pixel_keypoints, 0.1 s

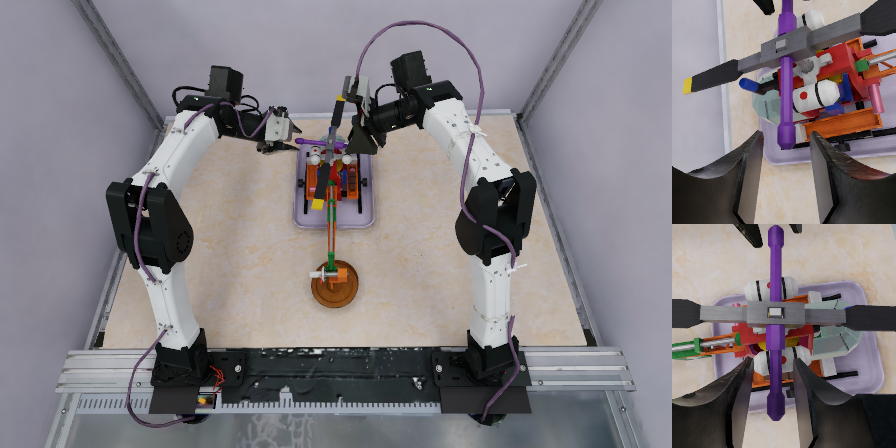R 32 -187 838, -85 15 51, 14 -86 49, 34. L -93 -197 852, 89 9 44, -12 99 3, 38. Camera 855, -2 -49 -87

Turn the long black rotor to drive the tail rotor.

R565353494515390494517363494 L407358495457392495460355495
